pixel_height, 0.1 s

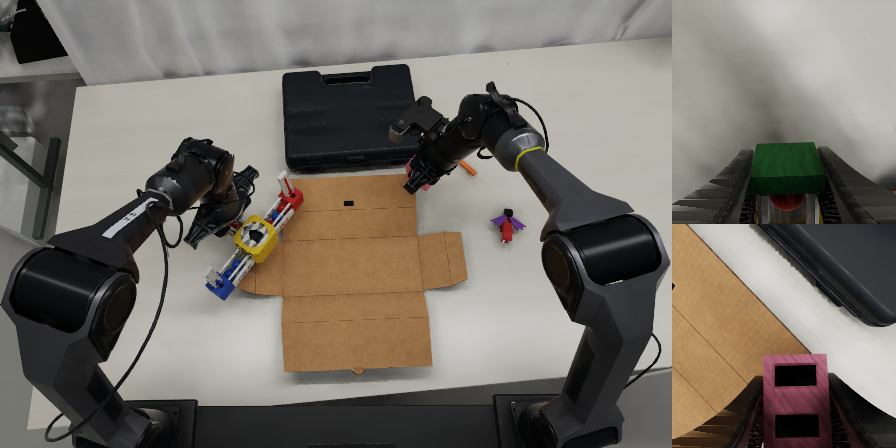R 138 763 432, -26 95 17, 64 4 76, 30. L -203 789 345, -7 100 5, 57 0 82, 32. Camera 868, -2 92 39, 100 2 0

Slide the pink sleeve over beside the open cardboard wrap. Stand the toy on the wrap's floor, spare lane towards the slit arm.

R445181092508476512470 L264223079499533499468
